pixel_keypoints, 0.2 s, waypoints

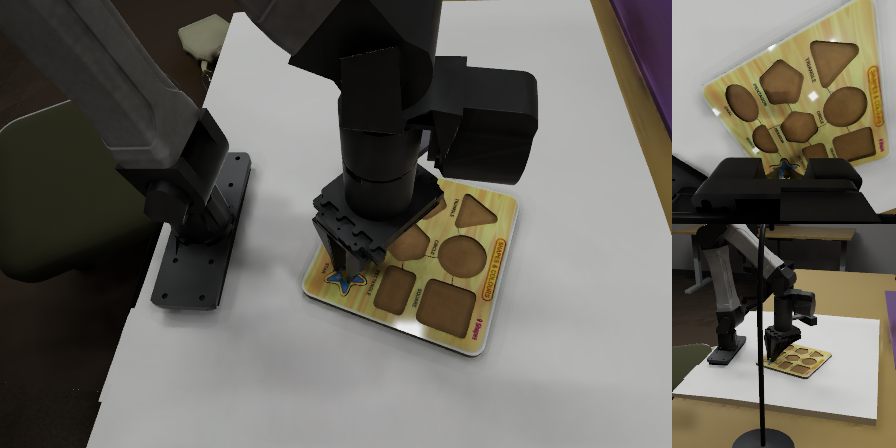R 9 45 427, 6 50 86, 67 62 -41, 15. Camera 409, -9 -51 -86

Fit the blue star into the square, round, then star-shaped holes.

R501460488496540494523582486
